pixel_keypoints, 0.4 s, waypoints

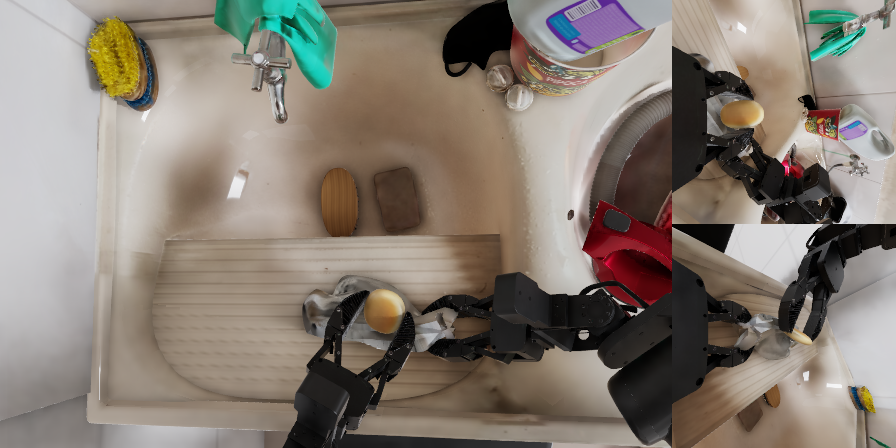R 136 150 847, -74 15 66, 17 -91 39, 33. L 64 115 789, 48 -70 53, 87 43 -23, 54. Camera 850, -16 -10 -98

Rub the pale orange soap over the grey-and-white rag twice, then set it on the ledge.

R670654500592684500594635498 L505743500559638505537620493
